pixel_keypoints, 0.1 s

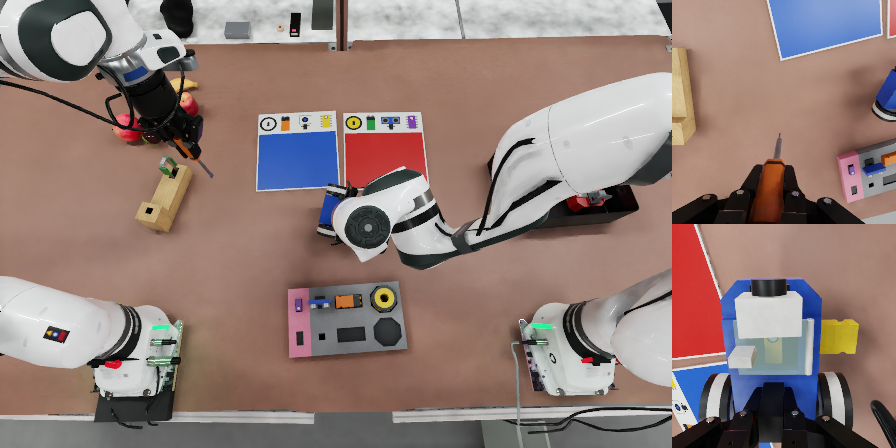R 18 -27 878, -8 -8 99, -23 97 6, 19. L -302 -151 710, 13 54 83, 97 11 -22, 21. Camera 936, -2 -36 -93

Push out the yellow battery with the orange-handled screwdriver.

R511469517506478517502487510 L271333489317397503307401489
